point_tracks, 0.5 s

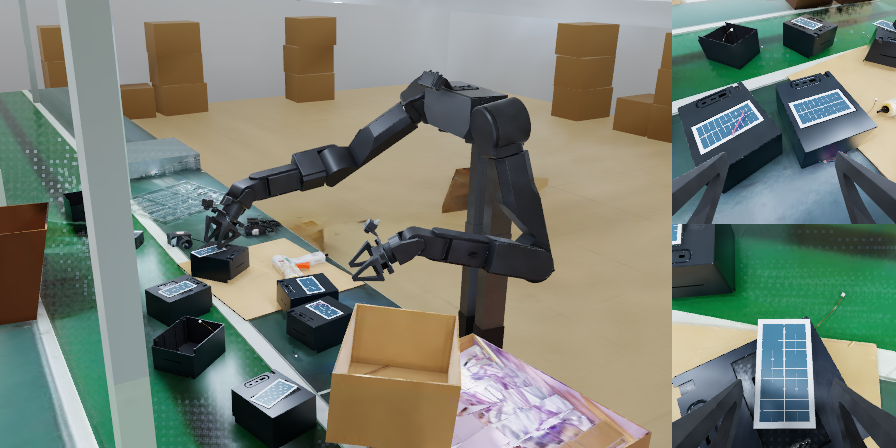R -365 54 2076, -49 86 -12, -65 -27 71, 67. L 49 118 1784, -89 45 10, -7 -34 94, 84. Camera 867, 0 -94 -34
0: (234.0, 207.3, 2.090)
1: (221.6, 246.3, 2.045)
2: (206.1, 237.8, 2.107)
10: (397.1, 249.4, 1.773)
11: (353.2, 262.2, 1.833)
12: (357.2, 278.6, 1.736)

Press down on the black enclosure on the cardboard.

0: (232.8, 209.0, 2.086)
1: (220.0, 247.9, 2.039)
2: (204.4, 239.4, 2.102)
10: (397.1, 249.3, 1.773)
11: (353.1, 262.1, 1.834)
12: (357.2, 278.7, 1.735)
